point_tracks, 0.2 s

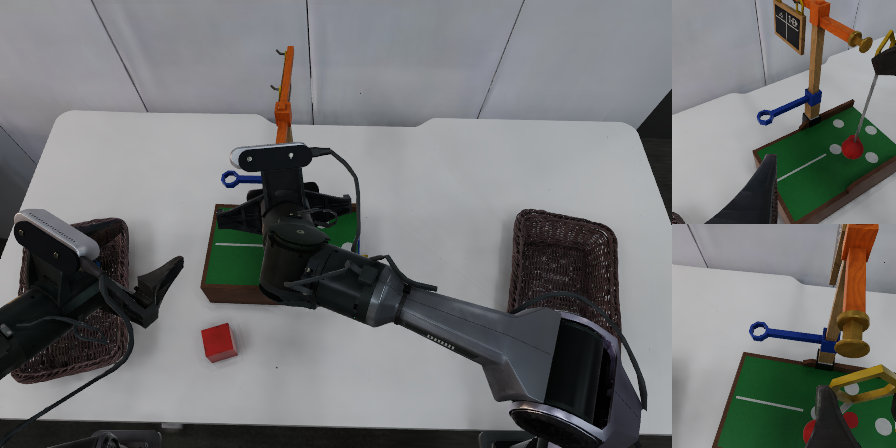R -75 -42 652, -16 -35 92, 98 -12 13, 37. L -236 29 576, 45 -48 75, 86 45 -23, 91. Camera 884, 1 -48 -88
0: (287.8, 223.9, 0.542)
1: (261.0, 196.1, 0.649)
2: (302.6, 191.4, 0.656)
10: (54.2, 308.2, 0.486)
11: (178.5, 268.9, 0.564)
12: (108.1, 226.9, 0.589)

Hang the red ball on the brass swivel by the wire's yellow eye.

0: (285.6, 219.9, 0.544)
1: (272.8, 190.3, 0.653)
2: (287.3, 188.5, 0.655)
10: (54.3, 308.1, 0.486)
11: (178.9, 269.0, 0.563)
12: (108.0, 226.7, 0.589)
